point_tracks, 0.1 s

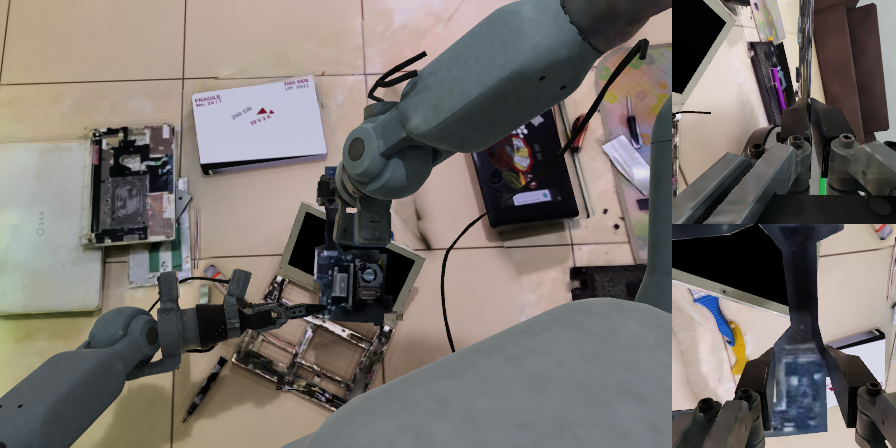R -2 -33 963, -22 13 97, -98 -4 -21, 33. L -27 133 955, 97 -12 23, 22 -5 -97, 5. Camera 1202, 0 -27 -96
0: (352.7, 188.8, 0.847)
1: (350.6, 204.0, 0.968)
2: (318.2, 202.2, 0.957)
10: (243.5, 319.8, 0.927)
11: (320.8, 308.2, 0.943)
12: (317.7, 307.0, 0.967)

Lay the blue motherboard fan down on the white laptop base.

0: (361.4, 189.3, 0.831)
1: (339.5, 195.6, 0.948)
2: (327.4, 195.3, 0.942)
10: (244.0, 316.3, 0.913)
11: (320.6, 301.4, 0.942)
12: (316.8, 299.2, 0.961)
